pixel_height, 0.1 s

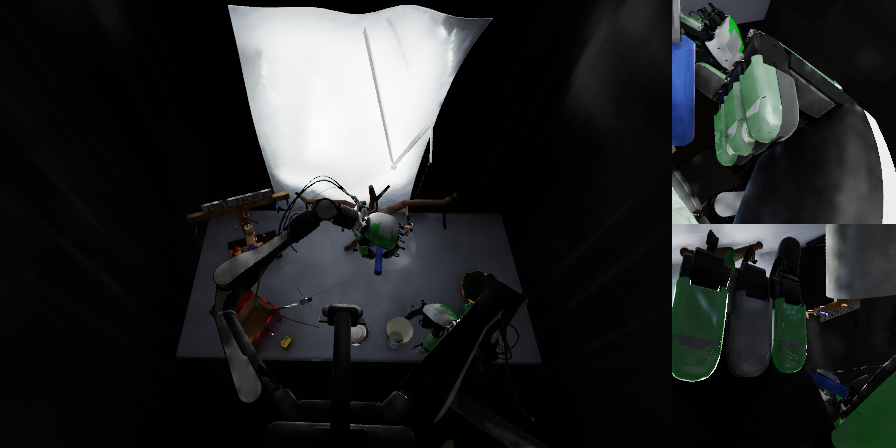R 244 1209 391, -92 39 -11, 7 -11 -99, 89, tips 33 131 69, 39 14 78, 23 75 5, 37 73 -8, 46 76 -27. L 122 983 545, 5 93 -37, 99 -9 -8, 20, tips 22 -94 80, 22 -48 82, 17 -74 18, 35 -74 8, 51 -73 -3. Camera 1291, 0 83 56, 100 0 0

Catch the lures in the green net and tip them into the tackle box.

R421330087509493485505i500500500 L379256308500500500480t500500500i500500500
